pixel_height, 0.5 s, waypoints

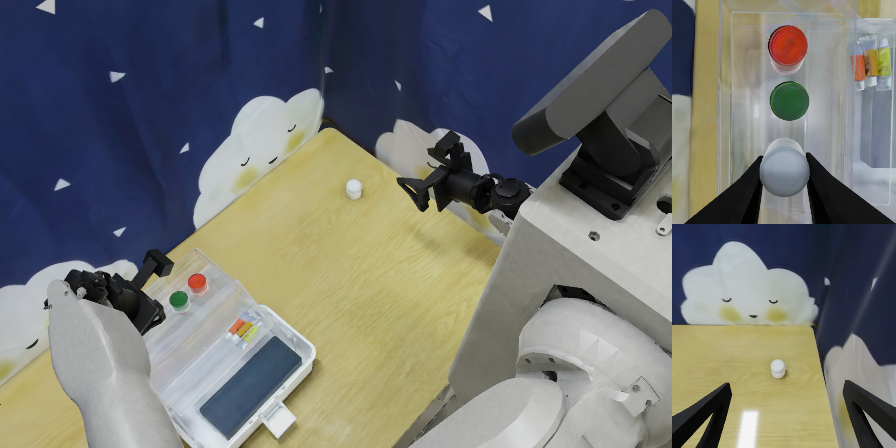R 170 1015 786, -68 34 64, 68 -2 73, 89. L -301 1066 502, 27 91 31, 76 -1 -65, 33. Camera 1222, 1 84 54, 100 -1 0

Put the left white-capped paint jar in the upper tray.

R418167207 L158319134501501500488
